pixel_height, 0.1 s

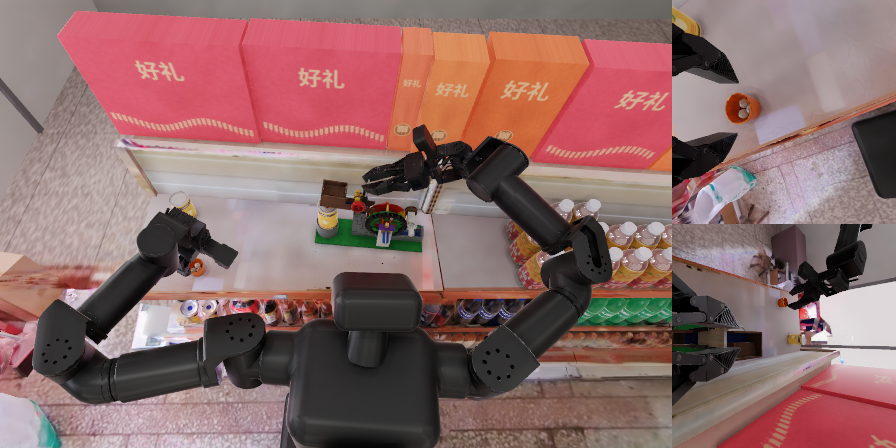R 93 823 639, -87 49 8, 10 0 99, 25. L -402 1018 501, -24 96 11, -42 0 -91, 65. Camera 1088, 1 85 53, 100 -1 0

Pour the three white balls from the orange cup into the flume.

R368185258500500500489 L194261070500500500501
